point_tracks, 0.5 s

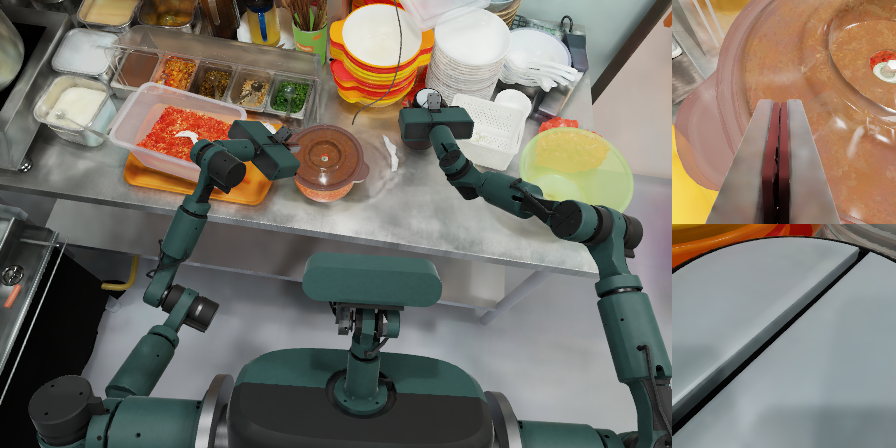R 217 -288 1185, -4 -60 80, 100 -3 3, 73. L -98 -179 1148, 54 -17 83, 66 69 -29, 0. Camera 1100, 2 -41 -91
0: (436.1, 126.2, 1.089)
1: (407.0, 104.9, 1.184)
2: (445.2, 104.1, 1.186)
10: (260.0, 149.6, 1.049)
11: (297.0, 150.1, 1.145)
12: (291.5, 144.6, 1.151)

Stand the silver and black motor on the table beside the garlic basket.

0: (434.0, 130.8, 1.104)
1: (413.8, 109.3, 1.199)
2: (434.6, 108.8, 1.201)
10: (257.2, 141.6, 1.042)
11: (293.2, 143.4, 1.141)
12: (287.7, 137.8, 1.146)
